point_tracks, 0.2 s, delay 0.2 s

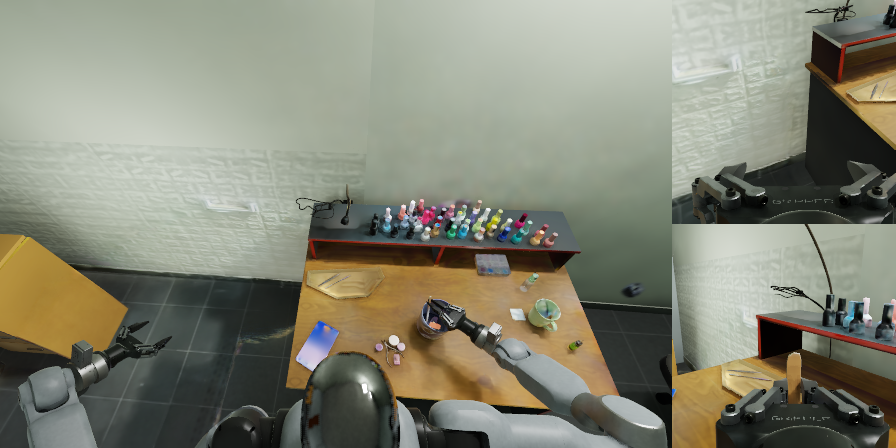R 339 281 1162, -70 -44 57, 70 -57 43, 14. L -556 331 1021, 41 -22 89, 88 35 -32, 102. Camera 1272, -3 -62 -78
0: (460.7, 322.2, 1.094)
1: (427.4, 305.0, 1.155)
2: (432.8, 298.7, 1.170)
10: (122.9, 350.1, 0.915)
11: (174.4, 337.4, 1.002)
12: (147.0, 320.0, 1.040)

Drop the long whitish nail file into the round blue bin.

0: (460.5, 322.7, 1.096)
1: (424.5, 308.8, 1.150)
2: (435.6, 296.0, 1.179)
